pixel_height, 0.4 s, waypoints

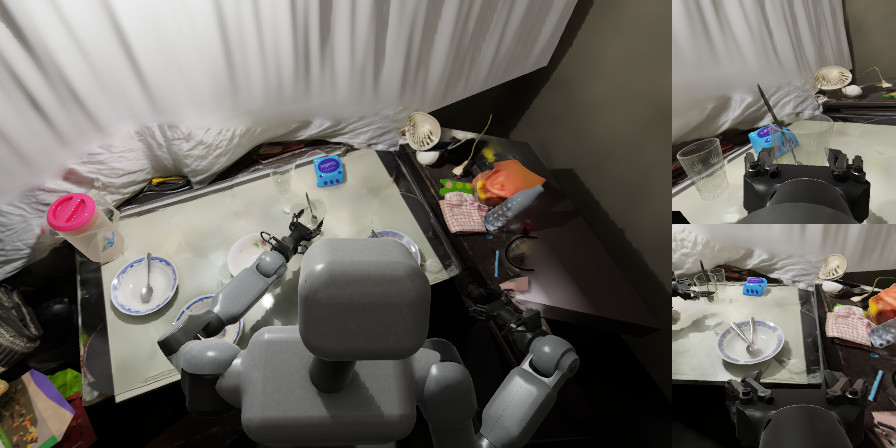R 454 1144 450, -31 58 76, 92 -2 39, 89. L -45 1248 790, 46 20 86, 84 20 -50, 71. Camera 1372, 2 86 51, 100 -3 0

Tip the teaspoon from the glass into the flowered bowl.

L286230135528524549459
